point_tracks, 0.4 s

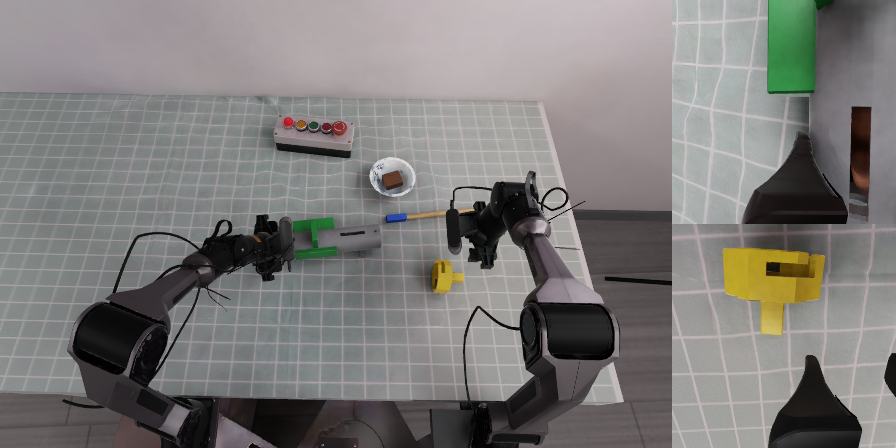R 296 50 891, -1 42 91, 3 -91 42, 48. L -130 51 942, 29 1 96, 10 99 -5, 58. Camera 917, 0 -42 -91
0: (491.6, 224.2, 0.782)
1: (473.8, 261.9, 0.877)
2: (470.5, 232.9, 0.905)
10: (254.2, 248.3, 0.828)
11: (281.1, 262.9, 0.940)
12: (277.8, 229.3, 0.944)

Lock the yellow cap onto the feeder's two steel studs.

0: (498.6, 252.5, 0.758)
1: (469.0, 287.9, 0.851)
2: (467.9, 256.8, 0.881)
10: (254.1, 248.3, 0.828)
11: (280.7, 259.8, 0.941)
12: (278.0, 232.4, 0.944)
